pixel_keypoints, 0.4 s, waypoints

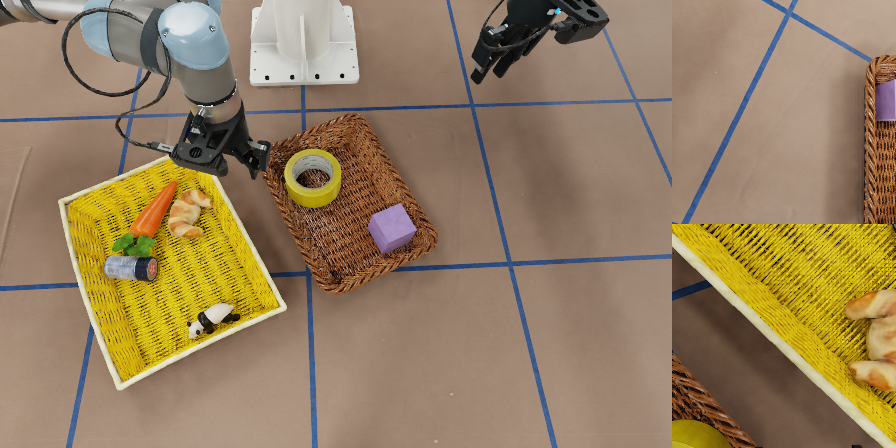R -183 -101 805, -3 42 90, -96 -25 9, 62. L 267 -262 755, -23 51 83, -84 33 -44, 56. Camera 803, 3 -43 -90

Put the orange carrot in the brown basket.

R282398465333464469288444471 L692182499637282501665271498
